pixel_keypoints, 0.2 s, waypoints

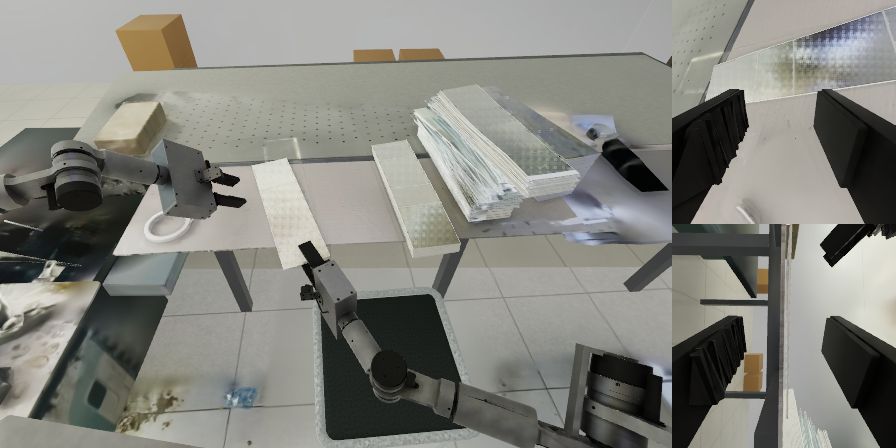R -60 74 693, -49 -62 62, -3 -69 -72, 57. L -228 -72 720, 54 10 83, 35 88 -33, 47. Base. Head 8 46. Camera 549, -2 -69 -72

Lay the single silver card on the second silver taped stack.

R498613502473565499471535505 L344437498398471497392438497
